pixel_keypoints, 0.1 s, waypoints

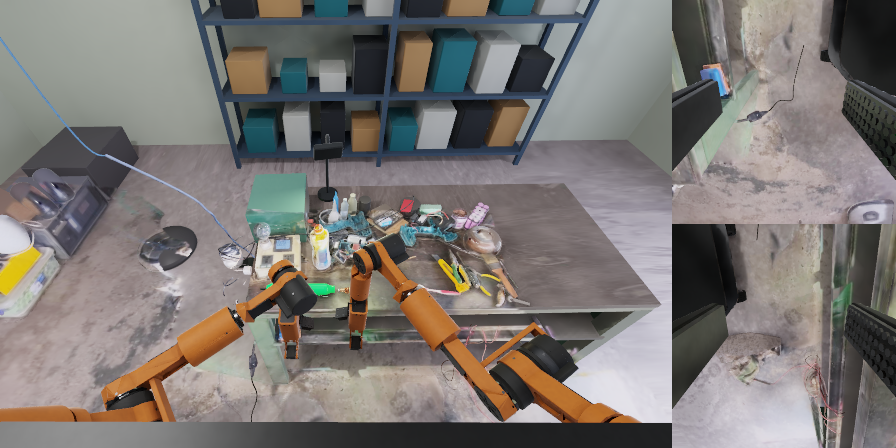R 51 300 872, -1 69 72, 6 -72 69, 72. L -107 316 855, -1 69 73, 1 73 -69, 73. Base. Camera 935, 0 -69 -72

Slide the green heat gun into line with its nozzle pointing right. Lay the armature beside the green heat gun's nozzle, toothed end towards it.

R521631501518689501519641501 L456645500459702501461652500 B520500500
